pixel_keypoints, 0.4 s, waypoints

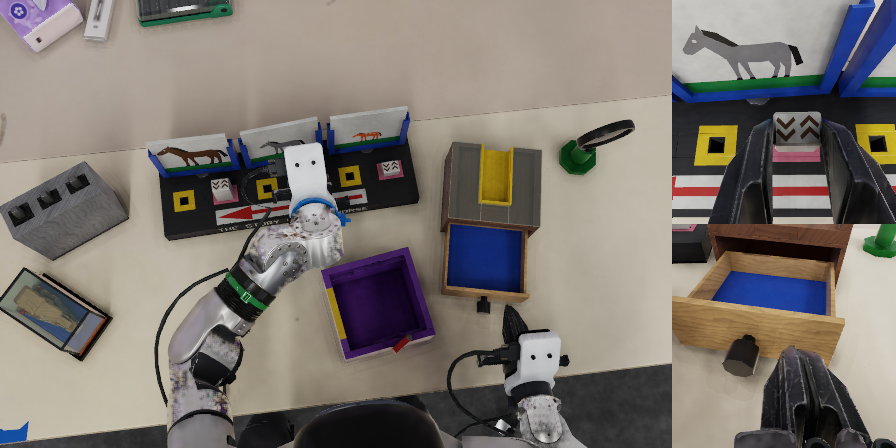R 238 121 921, -8 -81 58, 100 -8 2, 0. L -41 -71 942, -12 -54 83, 99 -15 5, 25. Camera 958, 0 -28 -96

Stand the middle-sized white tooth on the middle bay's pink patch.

R695757500666633500680631500 L480494504478426504464429505
